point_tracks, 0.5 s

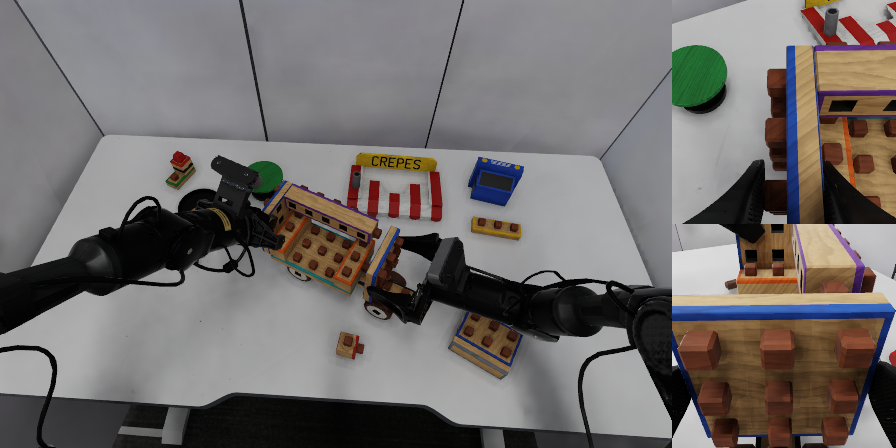R 85 68 644, -86 -24 46, 47 -73 50, 95. L -120 -10 662, 33 -12 94, 88 39 -26, 27. Camera 695, 0 -56 -83
0: (463.9, 289.7, 0.589)
1: (373.7, 295.8, 0.616)
2: (402.6, 239.5, 0.673)
10: (219.4, 227.4, 0.550)
11: (275.2, 223.7, 0.656)
12: (251.4, 212.8, 0.668)

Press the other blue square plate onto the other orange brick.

0: (463.3, 289.3, 0.588)
1: (378.3, 284.4, 0.623)
2: (397.0, 247.8, 0.660)
10: (221.3, 228.1, 0.548)
11: (269.9, 221.3, 0.658)
12: (259.7, 216.6, 0.664)
